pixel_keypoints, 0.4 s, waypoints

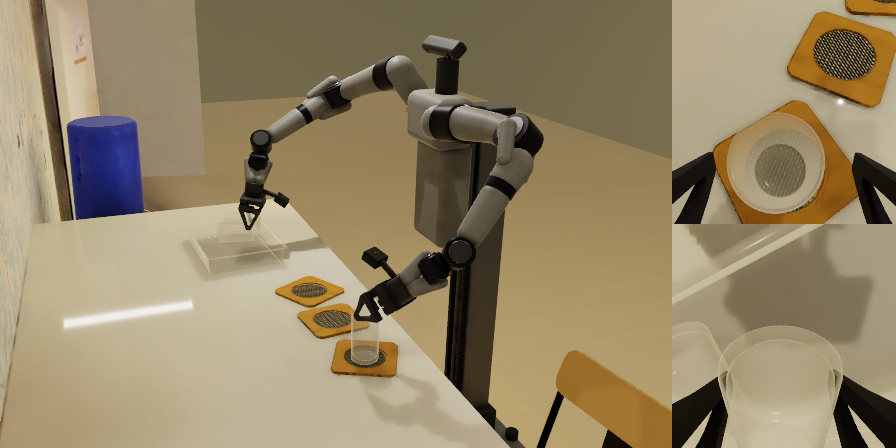R -264 -3 2216, -14 93 33, -6 32 -94, 62. L 76 188 1588, -58 47 67, 64 -26 73, 86. Camera 852, 0 -94 -34

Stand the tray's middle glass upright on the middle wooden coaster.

R443433462427487446432493449 L523531536517538541485577553
